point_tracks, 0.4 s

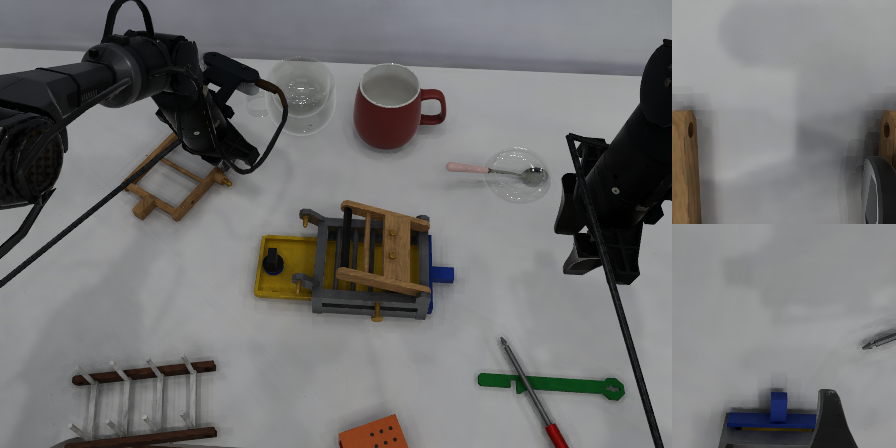R 235 22 625, -10 53 84, -2 84 -54, 39. L -151 -88 855, 13 36 93, 85 44 -29, 7. Camera 694, 0 -54 -84
0: (634.6, 173.8, 0.524)
1: (569.1, 221.4, 0.641)
2: (579.8, 273.3, 0.609)
10: (194.0, 112.5, 0.744)
11: (232.2, 162.7, 0.851)
12: (216.4, 154.6, 0.859)

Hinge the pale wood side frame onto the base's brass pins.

0: (634.6, 173.8, 0.524)
1: (569.1, 221.0, 0.641)
2: (579.9, 273.5, 0.609)
10: (187.3, 98.7, 0.697)
11: (228.6, 153.8, 0.804)
12: (216.9, 146.7, 0.811)
